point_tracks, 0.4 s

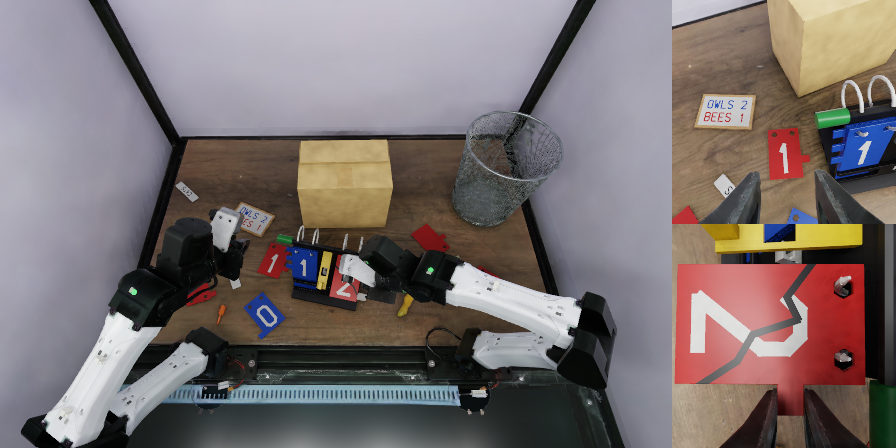R 72 123 857, -36 12 93, 21 -96 20, 13. L -205 37 781, 30 -30 91, 92 32 -20, 27. Camera 959, -1 -52 -86
0: (393.0, 277.8, 0.746)
1: (365.6, 284.0, 0.854)
2: (368.4, 269.8, 0.860)
10: (203.4, 264.0, 0.672)
11: (248.7, 245.4, 0.776)
12: (229.2, 237.9, 0.786)

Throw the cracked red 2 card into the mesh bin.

0: (396.0, 265.5, 0.722)
1: (364.8, 279.6, 0.822)
2: (366.6, 271.1, 0.830)
10: (203.4, 263.9, 0.672)
11: (248.9, 245.4, 0.776)
12: (229.1, 237.8, 0.786)
